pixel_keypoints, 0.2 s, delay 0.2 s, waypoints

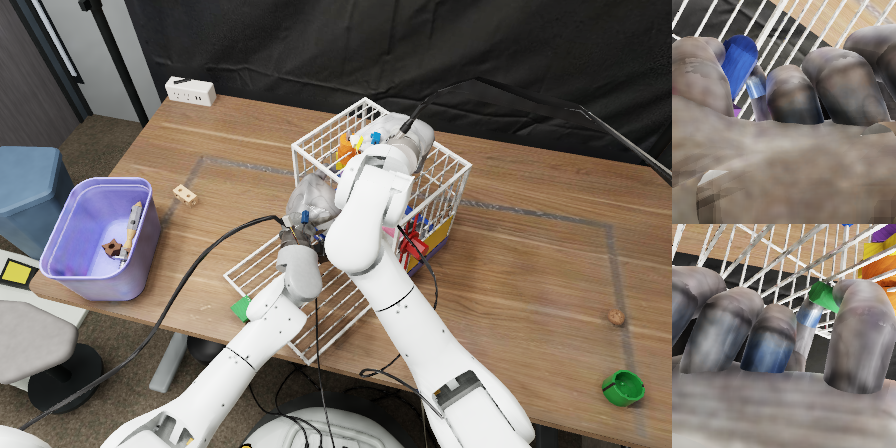R 74 -130 837, -20 26 95, -75 58 -32, 12, tips -44 -158 215, -46 -192 218, -19 -163 137, 1 -168 131, 22 -172 125. L 24 -85 967, 74 -19 64, -58 -65 48, 21, tips -40 146 213, -42 192 217, -11 152 137, 10 155 132, 31 158 127. Camera 880, 0 -60 -80

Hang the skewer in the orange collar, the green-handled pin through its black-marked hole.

R563349497545392495536401499i500500500 L467452500509435495514445505t500500500i500500500r500500500
